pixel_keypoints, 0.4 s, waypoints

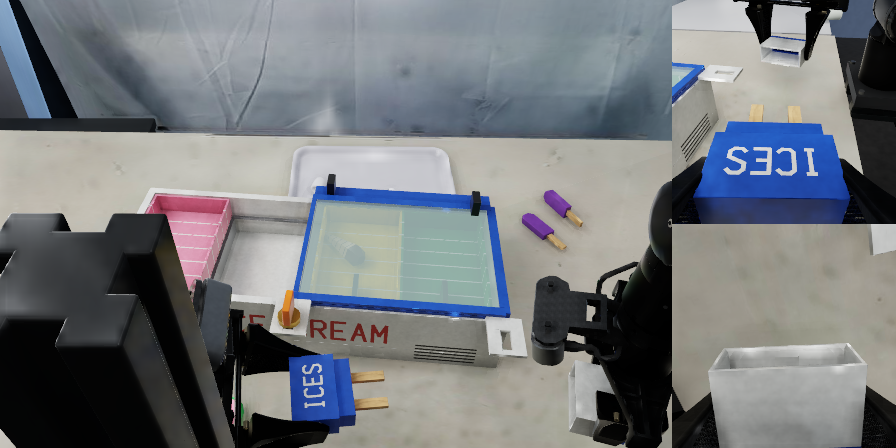R 252 165 559, -2 73 68, 27 -65 71, 63. L -24 151 528, 96 13 26, 10 69 -72, 63. Camera 592, 0 -75 -66

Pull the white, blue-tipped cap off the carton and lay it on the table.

R844685552795821574794767518 L335743500475788529472724474
